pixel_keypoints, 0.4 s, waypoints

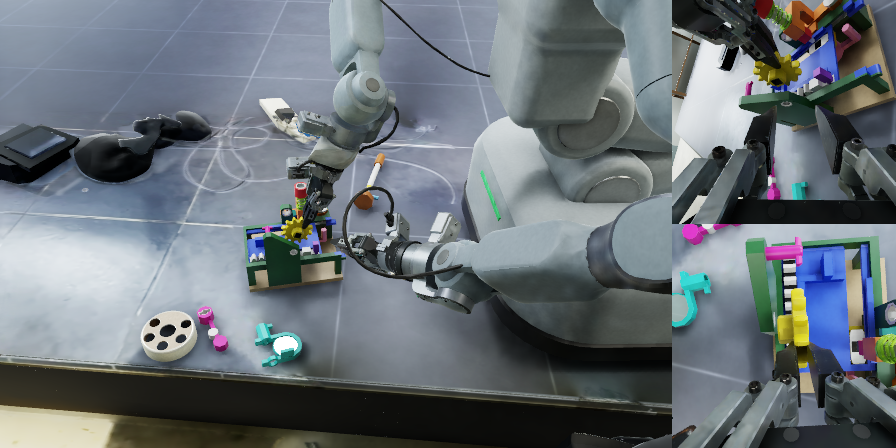R -65 -1 1111, -37 76 53, -19 -62 76, 10. L 7 43 1037, -66 -11 75, 61 51 61, 31. Camera 873, 0 -76 -65

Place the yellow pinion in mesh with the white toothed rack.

R486435500467508505466499498 L548554505511547501496533503
